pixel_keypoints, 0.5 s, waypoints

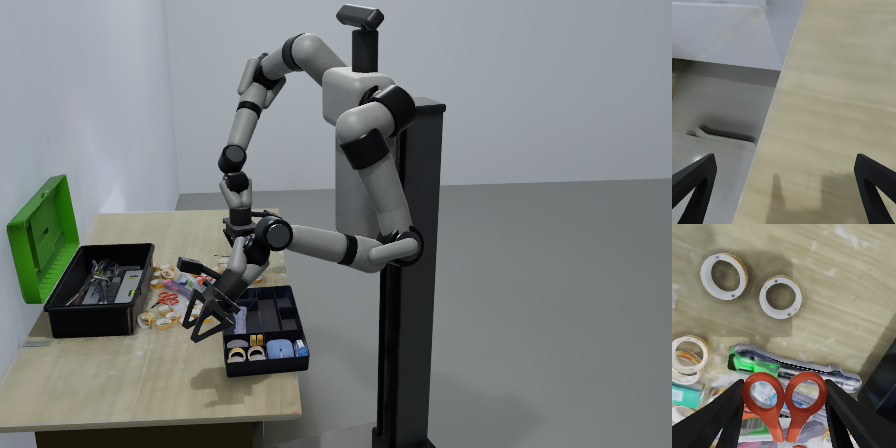R -247 81 1969, -1 94 34, 46 31 -83, 50. L -277 203 1452, -64 76 -13, -36 -15 92, 89. Base. Camera 836, 0 -94 -34

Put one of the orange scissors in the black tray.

R406481501406543492410548510 L398586499353645500363669500 B500500500
